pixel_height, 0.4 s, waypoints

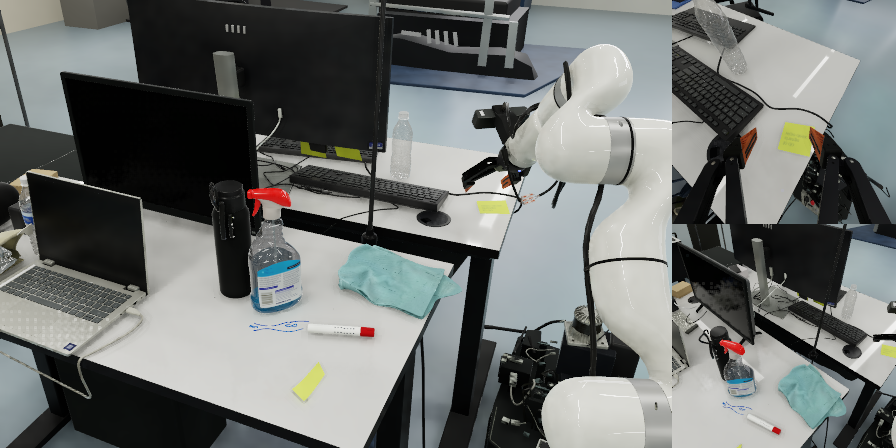R 398 735 1515, -15 72 67, 98 0 22, 103. Camera 803, 0 49 87, 100 0 0

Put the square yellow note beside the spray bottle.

R482192051500500500448
